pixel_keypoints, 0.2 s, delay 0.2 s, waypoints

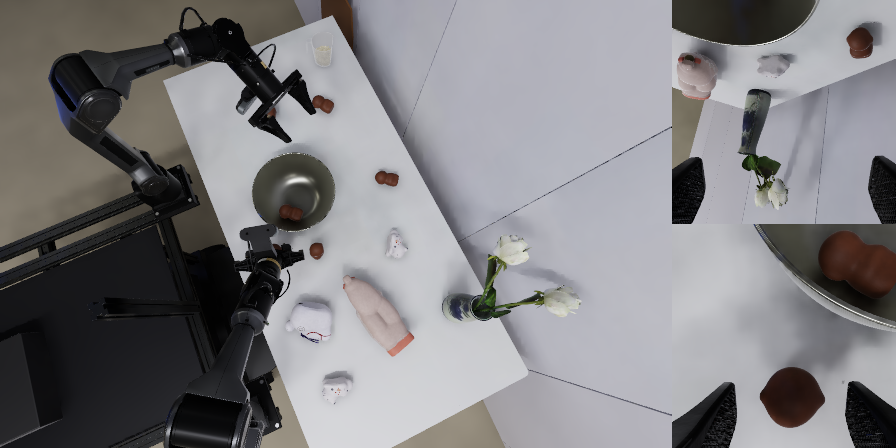R -160 65 881, -9 -26 96, 98 -17 5, 57. L -84 -222 775, 62 63 47, 54 -77 34, 86. Camera 953, 0 -23 -97

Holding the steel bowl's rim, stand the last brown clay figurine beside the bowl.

R431564475418541478453532479 L423283499476326501447377497
